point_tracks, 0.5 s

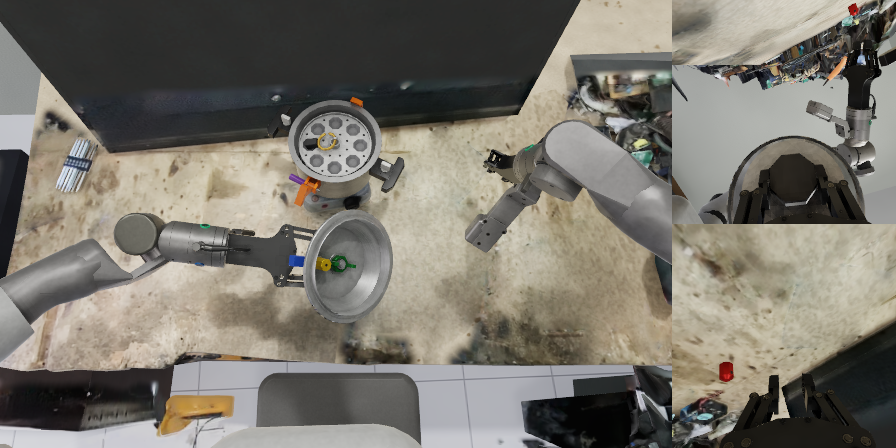R 282 -89 826, 2 -6 100, -86 -51 -2, 22. L -18 53 699, 98 14 15, 14 -99 0, 42. Camera 849, 0 -34 -94
0: (526.2, 168.7, 0.706)
1: (510.3, 178.6, 0.826)
2: (489.4, 166.2, 0.825)
10: (240.5, 249.6, 0.682)
11: (326.4, 239.3, 0.699)
12: (320.6, 281.2, 0.699)

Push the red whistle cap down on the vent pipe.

0: (539.3, 164.2, 0.778)
1: (547.6, 180.3, 0.883)
2: (530.7, 164.3, 0.895)
10: (240.5, 249.6, 0.682)
11: (324.4, 253.5, 0.699)
12: (322.5, 267.0, 0.699)
